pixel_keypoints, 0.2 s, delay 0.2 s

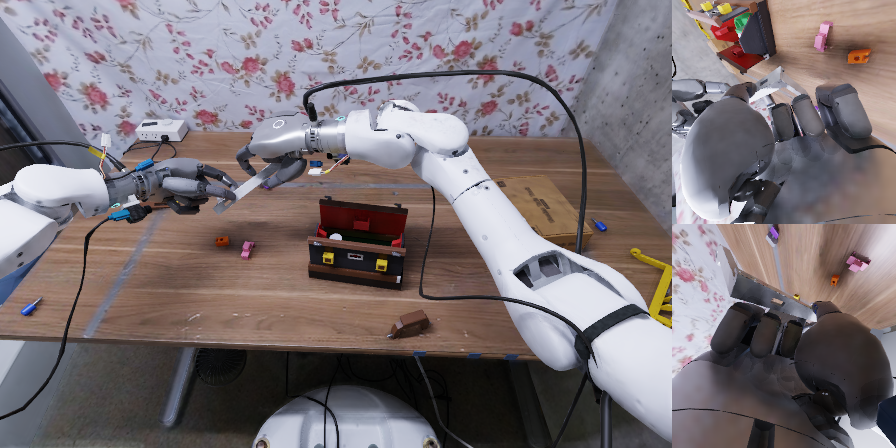R -148 -89 660, -38 44 81, 74 67 -2, 16, tips -37 -148 233, -38 -175 234, -13 -138 139, 5 -143 129, 24 -149 124. L -198 -58 665, 89 41 20, -10 -27 96, 12, tips -51 157 221, -51 177 222, -25 148 130, -6 153 123, 13 163 111. Camera 617, -1 -69 -73

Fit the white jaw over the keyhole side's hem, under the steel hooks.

R439375503422429503429438503t500501500i500500500r500500500 L340415500402452517397460481t494489504i496510503
